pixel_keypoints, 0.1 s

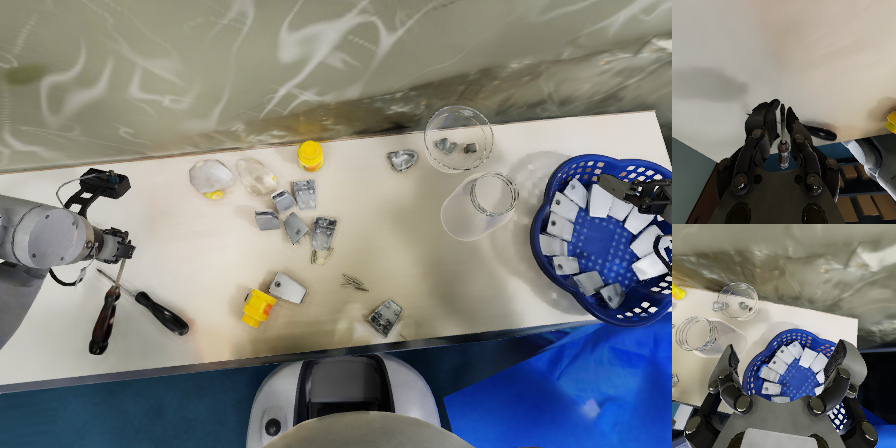R 447 -89 603, -23 -63 74, 96 -29 5, 121. L -380 47 736, 3 16 99, 98 20 -6, 7. Camera 797, 0 -22 -97

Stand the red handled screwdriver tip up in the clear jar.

R865485500 L243521442297528453287523453
